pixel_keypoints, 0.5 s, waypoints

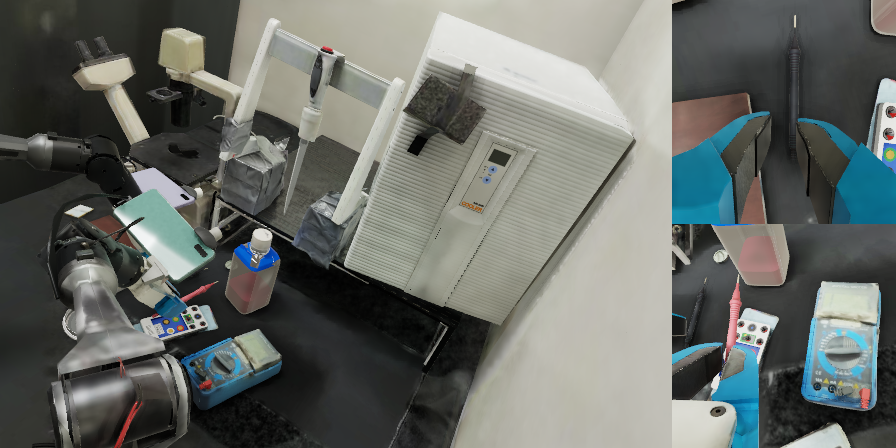R -292 141 871, 7 33 94, 67 69 -29, 7. L -381 107 1042, 5 65 76, 70 52 -49, 20. Camera 806, 28 -78 -56

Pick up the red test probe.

R312595500337608499344620502 L269445517305513501296501510
